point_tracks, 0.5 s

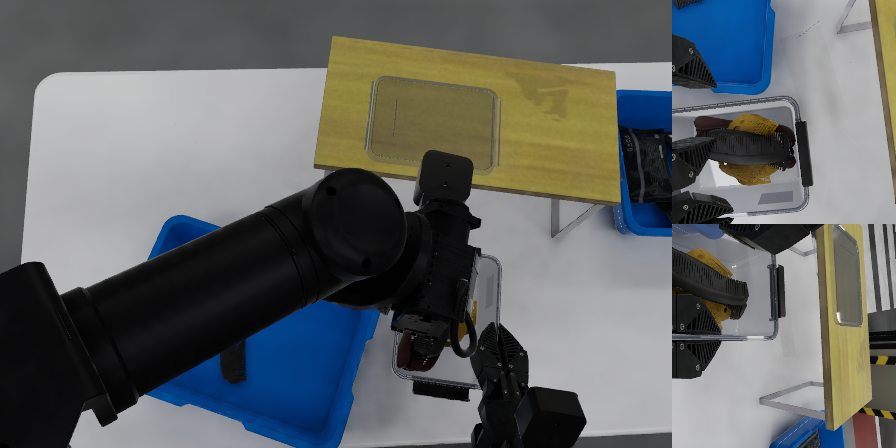R 199 143 745, 6 -58 81, 99 15 4, 4. L 88 100 705, -3 33 94, 97 24 -5, 47. Camera 869, 4 -33 -94
0: (511.8, 418.5, 0.647)
1: (485.0, 336.3, 0.744)
2: (503.9, 339.1, 0.745)
10: (428.2, 284.8, 0.592)
11: (437.7, 315.1, 0.704)
12: (382.5, 301.2, 0.707)

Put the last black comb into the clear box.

0: (511.9, 418.3, 0.647)
1: (486.8, 336.3, 0.744)
2: (502.4, 338.7, 0.745)
10: (350.1, 290.7, 0.591)
11: (375.5, 319.0, 0.703)
12: (313.1, 307.0, 0.705)
